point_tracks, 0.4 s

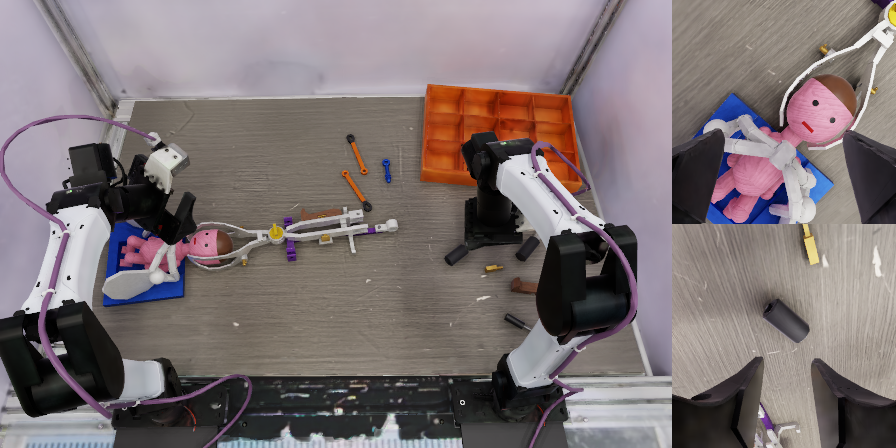R 267 26 973, 24 50 84, -13 87 -48, 37. L -302 -24 948, 45 -14 88, 77 57 -30, 89. Camera 962, -2 -49 -87
0: (472.9, 204.8, 0.873)
1: (473.4, 224.6, 0.987)
2: (473.5, 250.6, 0.960)
10: (123.4, 219.9, 0.842)
11: (195.4, 227.8, 0.931)
12: (157.0, 195.6, 0.964)

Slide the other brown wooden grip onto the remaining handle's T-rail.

0: (490.1, 225.2, 0.871)
1: (501.9, 242.6, 0.976)
2: (501.9, 269.6, 0.949)
10: (122.0, 221.1, 0.843)
11: (194.6, 228.6, 0.931)
12: (155.6, 197.7, 0.966)
